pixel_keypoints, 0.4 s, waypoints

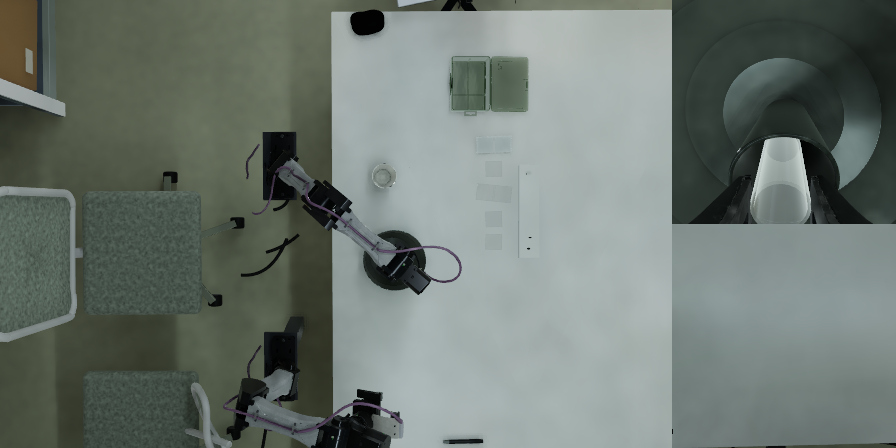R 111 495 1689, 48 -2 88, -2 100 4, 90. L 175 109 1896, 7 2 100, -64 76 3, 23. Camera 1987, -1 2 -100

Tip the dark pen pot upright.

L558556504555562503562549503
